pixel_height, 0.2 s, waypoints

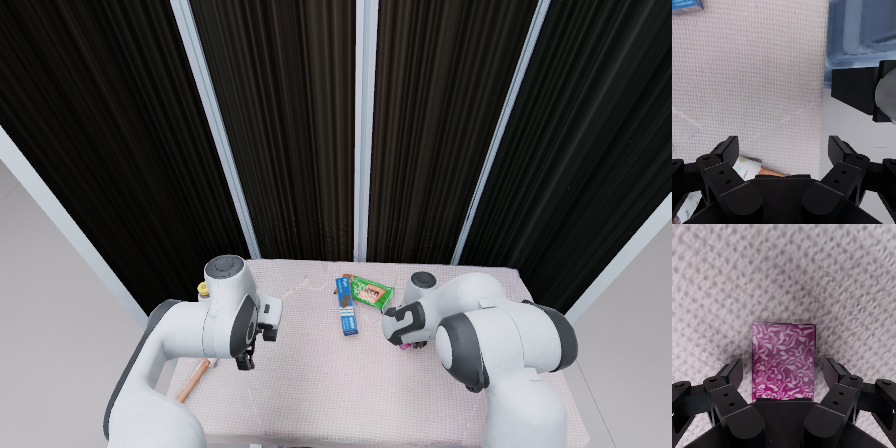R 228 1138 575, 0 100 0, 53 0 -85, 77. L -216 842 396, -2 100 -1, -5 -1 -100, 85. Camera 1151, -1 72 70, 100 2 0

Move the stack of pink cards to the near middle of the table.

R408336013500499500476
